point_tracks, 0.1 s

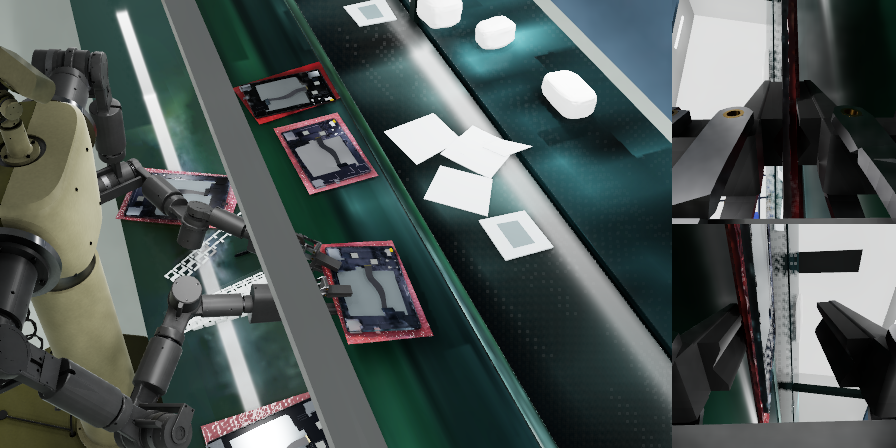R 16 162 1783, 96 -2 28, 19 -72 -67, 44. L -7 98 1871, 91 39 -15, -19 72 67, 6. Base. Head 43 48. Camera 1486, 0 -70 -71
0: (288.5, 302.3, 1.749)
1: (340.6, 309.5, 1.804)
2: (346.3, 289.9, 1.761)
10: (284.7, 246.8, 1.889)
11: (331.8, 271.8, 1.879)
12: (334.1, 263.8, 1.862)
base: (0.000, 0.000, 0.000)
head: (0.757, 0.836)

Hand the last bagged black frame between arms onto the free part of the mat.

0: (274.6, 302.8, 1.740)
1: (327.2, 310.2, 1.796)
2: (332.8, 290.2, 1.753)
10: (285.9, 244.5, 1.894)
11: (333.2, 268.3, 1.882)
12: (334.8, 262.2, 1.869)
base: (0.000, 0.000, -0.001)
